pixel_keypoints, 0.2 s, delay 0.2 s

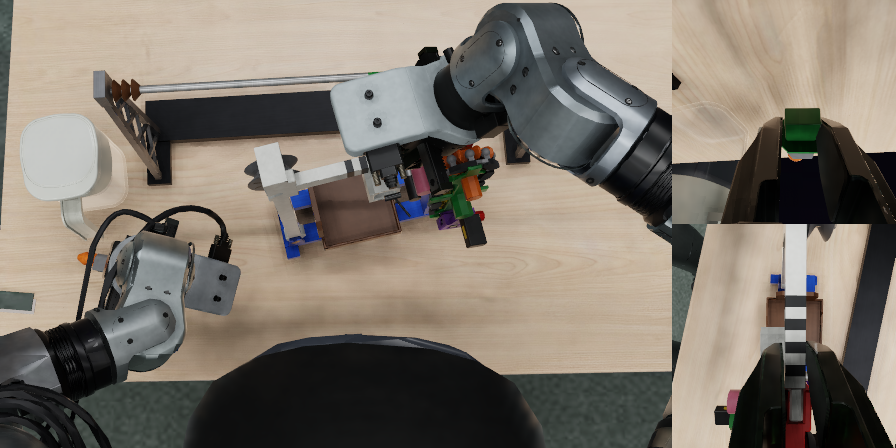R 40 -55 613, -46 31 83, -25 -94 22, 11. L -209 45 770, -37 6 93, -24 96 -15, 18. Camera 821, 0 -18 -98

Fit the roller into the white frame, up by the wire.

R607272447513372462512335457 L328624440329582460337554449
